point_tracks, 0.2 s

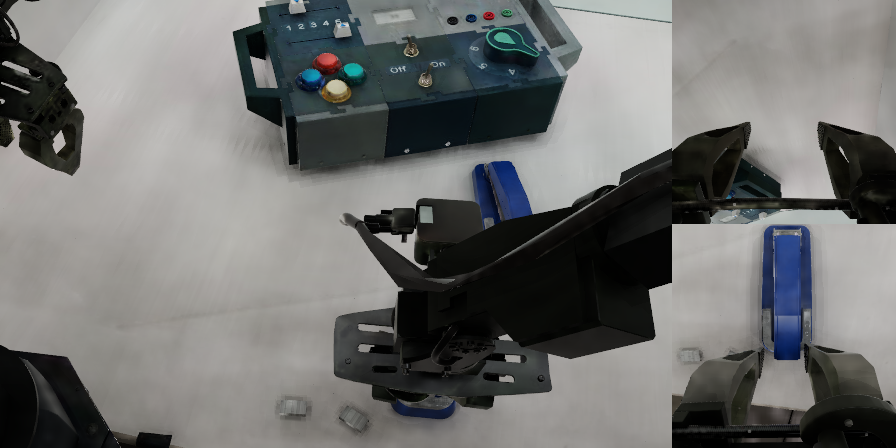R 75 135 547, 2 43 90, 99 8 -6, 37. L -258 -65 557, 7 46 88, -90 -36 25, 68. Camera 567, 0 -61 -80
0: (443.8, 347.9, 0.439)
1: (391.7, 380.8, 0.549)
2: (459.1, 387.2, 0.546)
10: (-47.2, 50.4, 0.451)
11: (-4.3, 131.5, 0.568)
12: (75.7, 165.3, 0.546)

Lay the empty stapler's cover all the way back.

0: (446.1, 349.0, 0.438)
1: (393.8, 381.6, 0.548)
2: (460.9, 387.8, 0.545)
10: (-47.1, 50.6, 0.451)
11: (-4.1, 131.8, 0.568)
12: (75.7, 165.6, 0.546)
